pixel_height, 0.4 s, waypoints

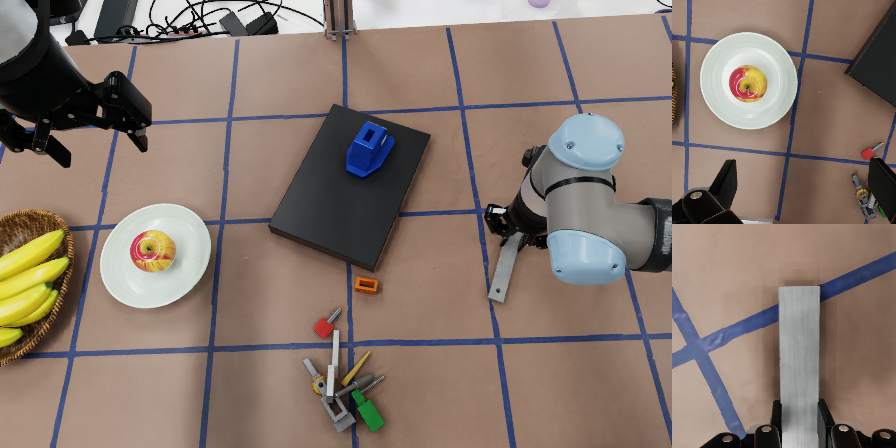R 273 793 317, 0 100 0, 93 0 -38, 27. L -292 452 301, 4 100 -1, 99 -4 16, 89. Camera 808, -5 91 41, 100 5 0

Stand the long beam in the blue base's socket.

R516237038499500500474
